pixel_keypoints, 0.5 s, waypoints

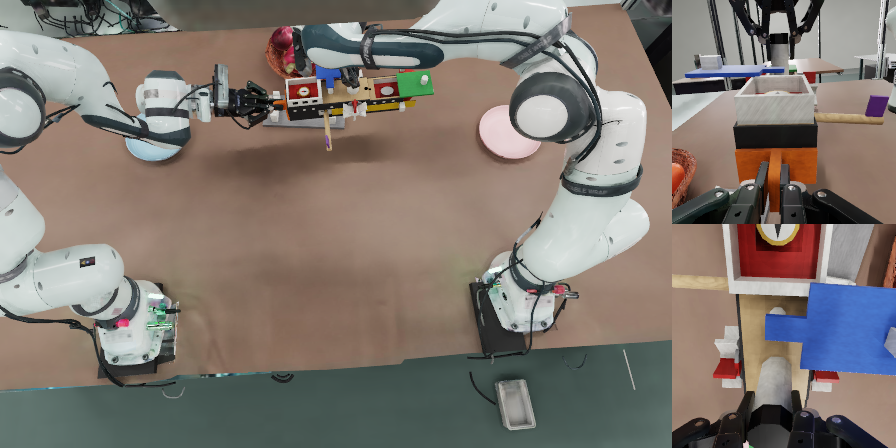R 48 -377 1014, 36 24 90, -15 -94 30, 31. L -160 -330 1098, 97 -3 24, 10 95 -28, 9. Camera 1121, -1 -34 -94

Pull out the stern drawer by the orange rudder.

R516231489520285501519276492 L387286413433307444433297442
